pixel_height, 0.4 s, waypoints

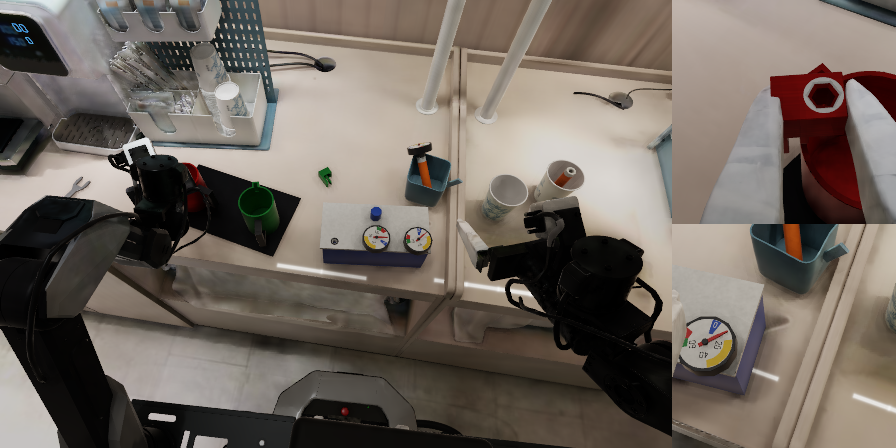R 234 504 263, -18 43 88, 98 0 20, 95. L -339 630 428, -42 46 78, 89 4 45, 26. Camera 762, 0 89 45, 100 0 0

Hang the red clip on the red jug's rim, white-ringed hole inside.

R498220258500500500501 L161173133500501501474
